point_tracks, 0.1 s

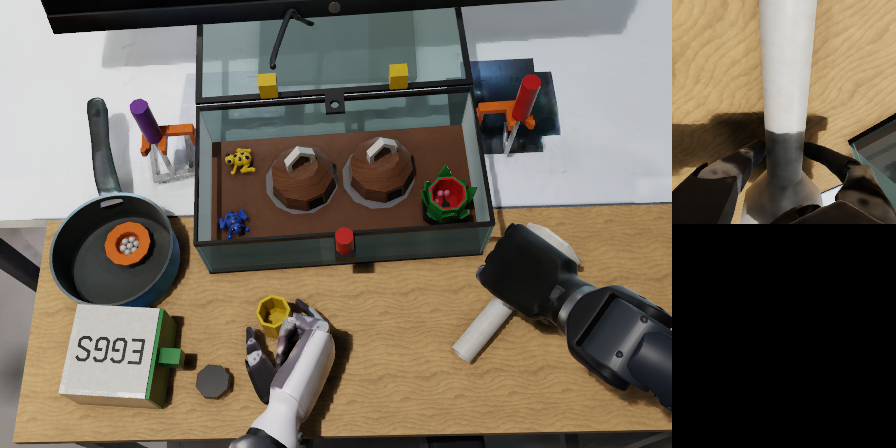R 215 82 877, 24 16 96, -75 -60 28, 26, tips 16 94 171, 16 137 186, 0 93 117, -19 97 120, -36 103 117. L -71 113 871, -45 -60 66, 87 -46 17, 56, tips -5 84 166, -4 155 177, 10 97 112, 24 100 112, 41 104 109. Camera 874, -4 -40 -91
0: (514.0, 284.2, 0.762)
1: (530.0, 304.0, 0.870)
2: (498.5, 279.9, 0.883)
3: (0.016, 0.094, 0.171)
4: (0.016, 0.137, 0.186)
5: (0.000, 0.093, 0.117)
6: (-0.019, 0.097, 0.120)
7: (-0.036, 0.103, 0.117)
10: (320.0, 393.8, 0.791)
11: (304.3, 303.2, 0.877)
12: (248.3, 333.7, 0.864)
13: (-0.005, 0.084, 0.166)
14: (-0.004, 0.155, 0.177)
15: (0.010, 0.097, 0.112)
16: (0.024, 0.100, 0.112)
17: (0.041, 0.104, 0.109)

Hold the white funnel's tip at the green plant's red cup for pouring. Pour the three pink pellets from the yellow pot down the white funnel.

0: (513.6, 285.8, 0.764)
1: (538.5, 312.2, 0.869)
2: (489.6, 274.7, 0.889)
10: (321.8, 396.0, 0.784)
11: (308.4, 302.9, 0.871)
12: (246.8, 336.6, 0.857)
